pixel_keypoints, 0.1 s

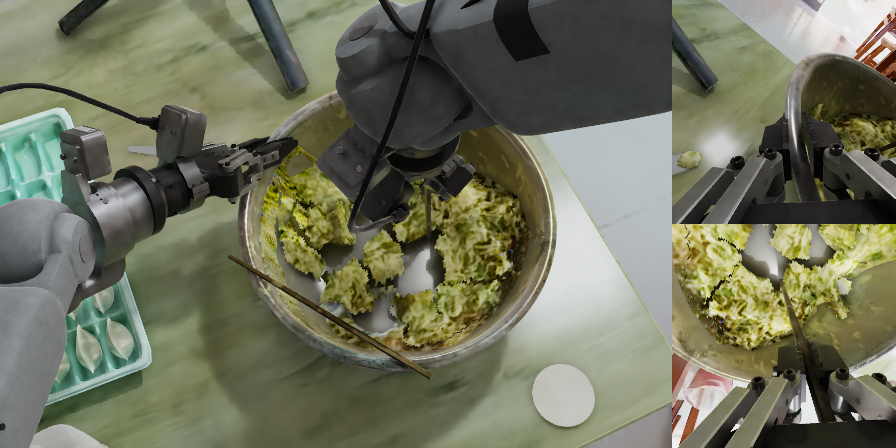R 93 -47 1000, 15 15 98, -71 -67 21, 10. L -54 -84 1084, 72 -34 60, 69 23 -69, 11. Camera 1065, 0 -41 -91

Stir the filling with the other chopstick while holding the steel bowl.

R561380505575423507560404504 L358435500456384503443378497
